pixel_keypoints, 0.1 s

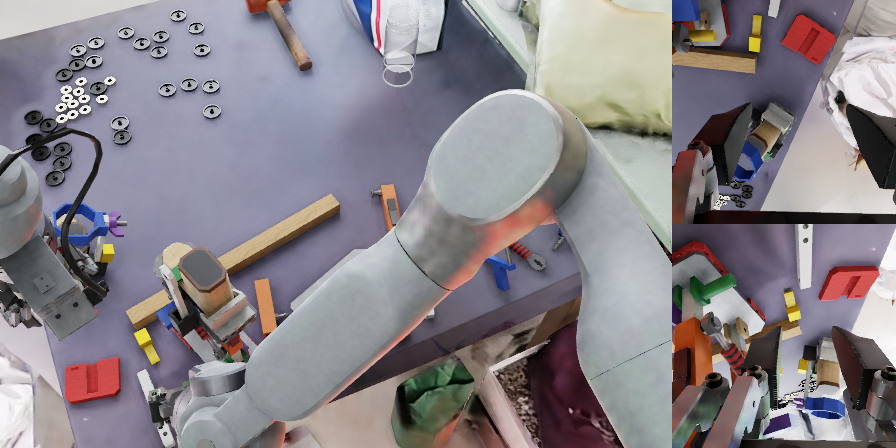R -214 217 913, -41 8 91, -89 17 -42, 34. L -330 99 841, -12 41 90, -75 56 -36, 64. Camera 1030, 0 -55 -84

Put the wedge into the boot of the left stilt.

R353775524352739521313759521 L203569500199651501257592499
